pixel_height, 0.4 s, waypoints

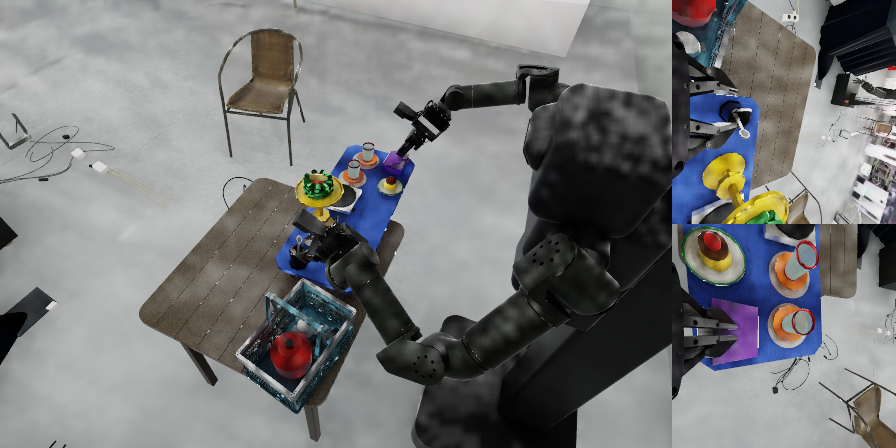R 245 981 1220, -44 87 23, 45 -1 89, 8. L -94 922 710, -59 70 40, 37 -21 90, 39. Camera 1192, 0 75 66, 100 0 0

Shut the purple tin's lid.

R402155195500500500499 L305249269500500500499
